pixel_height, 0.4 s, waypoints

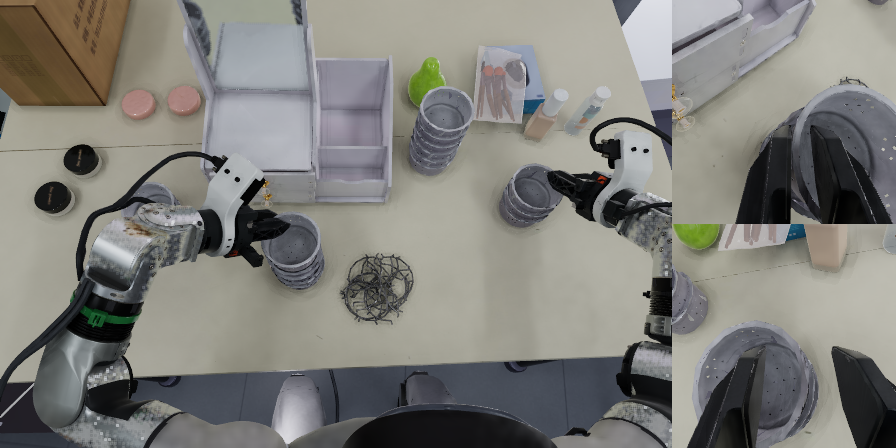R 336 604 312, -24 64 73, 95 29 6, 37. L -74 565 224, 66 66 35, 67 -31 -68, 11. Camera 694, 0 93 37, 100 0 0

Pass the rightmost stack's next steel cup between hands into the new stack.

R556181075499499500501 L281226117501501501489
